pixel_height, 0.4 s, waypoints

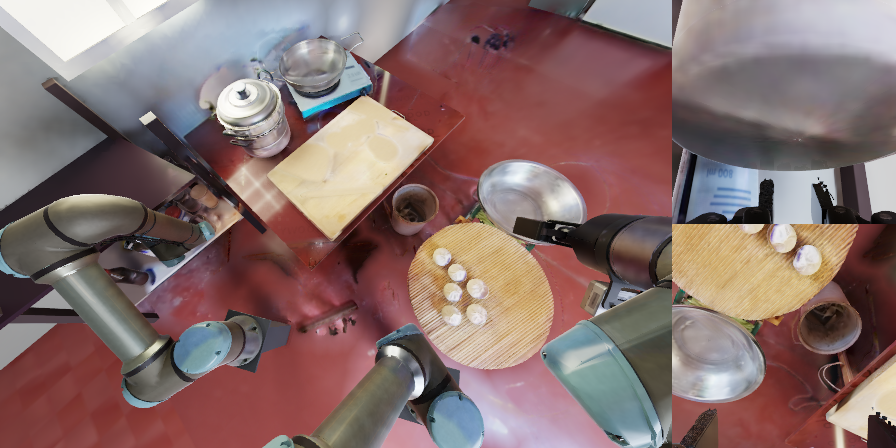R 328 423 146, 13 87 48, -97 2 23, 87. L -1001 899 338, -83 53 15, -18 0 -98, 25. Camera 1029, -9 93 37, 99 10 0

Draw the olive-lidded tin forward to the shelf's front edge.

L130236128500497500501
